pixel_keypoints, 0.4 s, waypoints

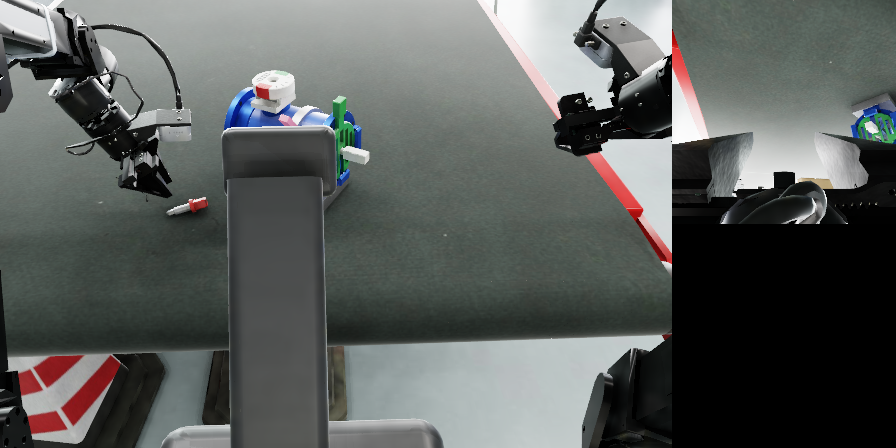R 276 -96 564, -17 17 97, -96 21 -21, 60. L -257 -56 765, 41 63 66, -25 -62 74, 32. Camera 507, -1 -75 -66

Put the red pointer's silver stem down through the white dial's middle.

R834304500779363501714382499 L275361498331439494331464497
